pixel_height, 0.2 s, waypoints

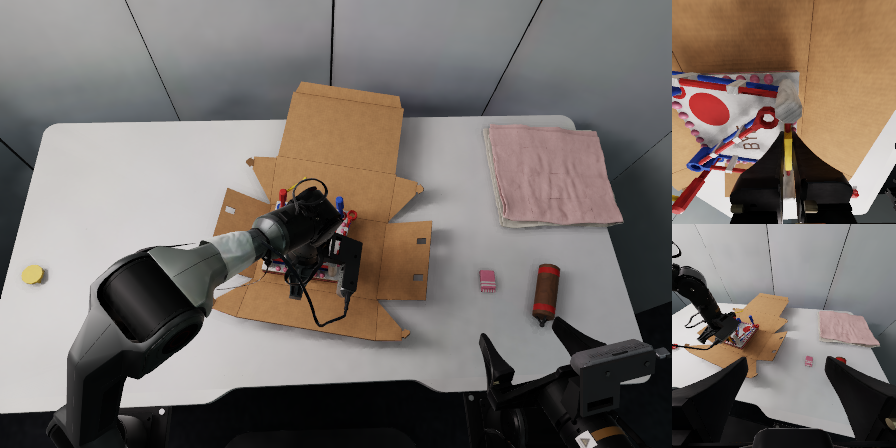R 267 596 110, -20 47 86, 98 2 22, 100. L -37 795 276, -13 99 3, -15 1 -99, 7. Camera 859, 3 91 41, 100 -3 0

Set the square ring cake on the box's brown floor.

L300268047500500500493
